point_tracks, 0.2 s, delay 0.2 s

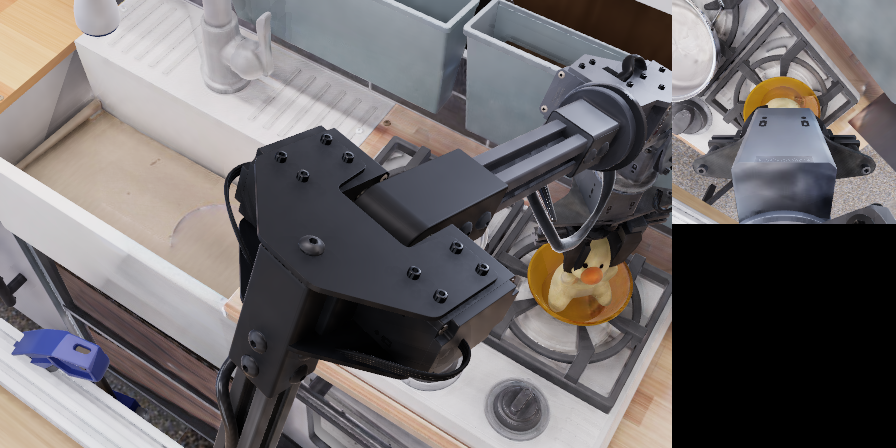R 188 18 618, 1 56 83, 98 -17 10, 26. Camera 602, 0 -56 -83
0: (637.3, 144.6, 0.518)
1: (561.1, 253.4, 0.615)
2: (620.6, 242.6, 0.620)

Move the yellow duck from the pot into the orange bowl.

0: (635.8, 147.1, 0.522)
1: (563.7, 255.0, 0.619)
2: (613.1, 246.4, 0.623)
